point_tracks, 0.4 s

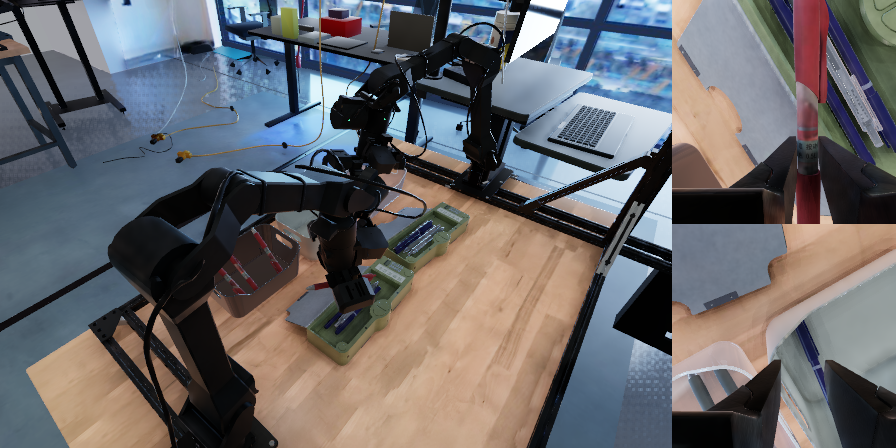R 58 -89 885, -18 84 51, -90 7 -43, 21. L 4 108 690, 2 62 78, 34 73 -59, 10. Camera 629, 0 -77 -64
0: (371.2, 140.2, 0.824)
1: (367.2, 187.3, 0.894)
2: (352.7, 187.7, 0.876)
10: (337.4, 244.3, 0.596)
11: (340.9, 287.6, 0.681)
12: (335.6, 274.7, 0.698)

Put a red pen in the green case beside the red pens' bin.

0: (367.9, 139.1, 0.861)
1: (364.6, 182.0, 0.940)
2: (352.5, 185.0, 0.917)
10: (347.5, 254.1, 0.593)
11: (353.8, 294.2, 0.680)
12: (347.7, 286.6, 0.691)
